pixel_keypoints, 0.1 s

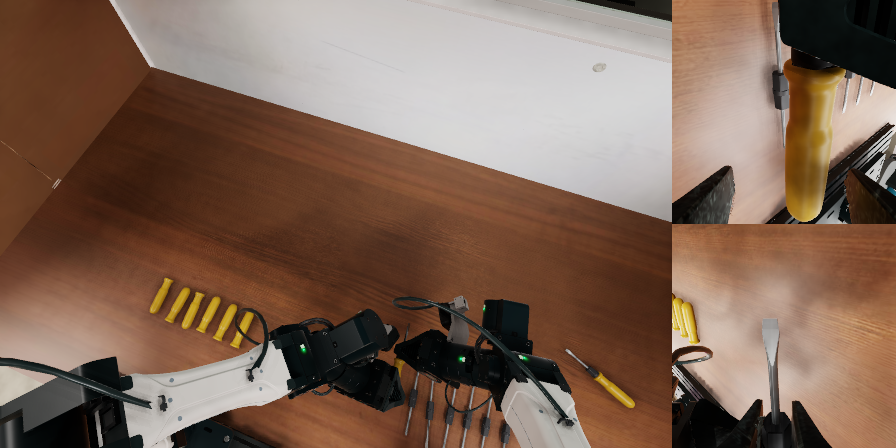R 122 226 649, -67 8 74, 65 53 54, 13. L 86 290 627, 63 57 53, 67 -5 -74, 56. Camera 771, 0 -41 -91

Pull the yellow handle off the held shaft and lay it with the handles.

R630709500564685506571691495 L510709491573755491537734498
